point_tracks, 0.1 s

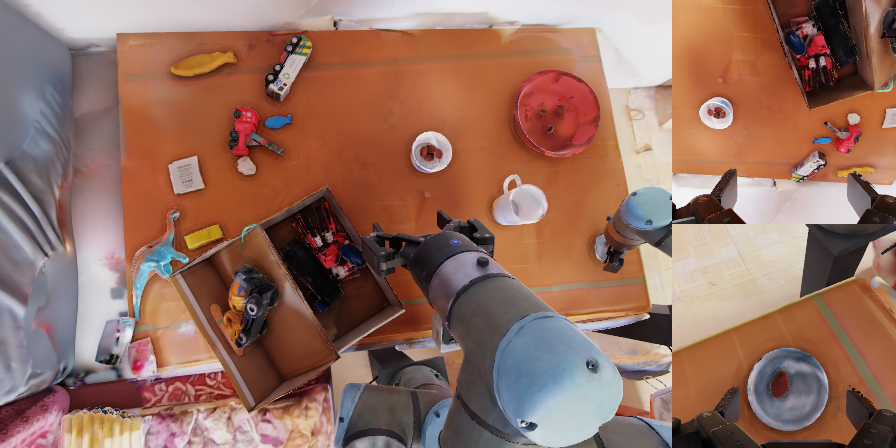R 671 54 976, 39 27 88, -33 93 -15, 87. L 97 -1 548, -17 -36 92, -98 16 -12, 88. Camera 964, 9 -12 -99
0: (624.1, 233.6, 0.870)
1: (617.1, 225.5, 0.984)
2: (607.2, 266.9, 0.968)
10: (443.9, 263.0, 0.438)
11: (368.8, 229.7, 0.542)
12: (444.4, 217.2, 0.555)

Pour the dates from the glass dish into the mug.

0: (623.6, 234.7, 0.884)
1: (616.7, 226.6, 0.997)
2: (606.9, 267.6, 0.981)
